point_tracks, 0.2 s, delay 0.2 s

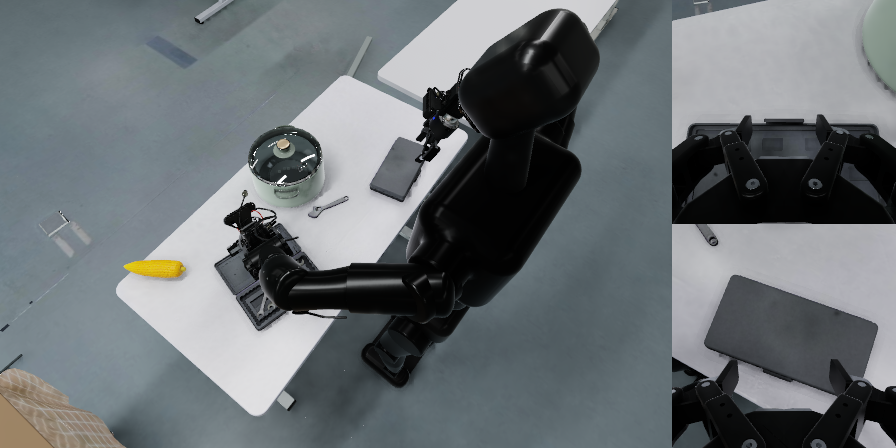R 263 -236 1275, -39 42 82, 13 -86 50, 86. L -270 44 1195, -35 1 94, 79 -53 30, 69. Camera 1113, -1 -50 -86
0: (440.1, 128.0, 1.176)
1: (417.1, 163.7, 1.249)
2: (418.1, 138.7, 1.301)
10: (252.6, 239.5, 1.083)
11: (259.2, 230.7, 1.209)
12: (233.9, 246.8, 1.182)

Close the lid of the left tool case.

0: (440.2, 128.0, 1.176)
1: (417.1, 163.8, 1.248)
2: (418.1, 138.6, 1.302)
10: (252.5, 240.1, 1.097)
11: (259.2, 231.4, 1.224)
12: (234.0, 247.2, 1.197)
